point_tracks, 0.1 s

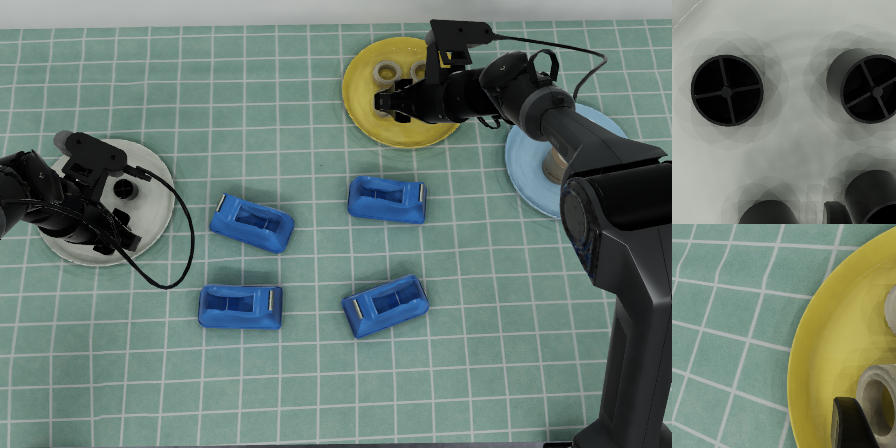R 81 -170 935, -56 -14 82, 83 -12 55, 32. L -293 3 871, 8 14 99, 91 40 -13, 41. Camera 858, 3 -35 -93
0: (456.1, 98.9, 0.837)
1: (379.8, 100.5, 0.921)
2: (409.2, 99.6, 0.949)
10: (62.5, 211.9, 0.753)
11: (127.8, 235.8, 0.867)
12: (86.4, 216.7, 0.875)

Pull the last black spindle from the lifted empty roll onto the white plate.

0: (457.3, 99.0, 0.835)
1: (380.3, 101.0, 0.919)
2: (409.5, 100.2, 0.947)
10: (61.7, 211.9, 0.751)
11: (127.4, 236.1, 0.865)
12: (85.1, 216.6, 0.873)
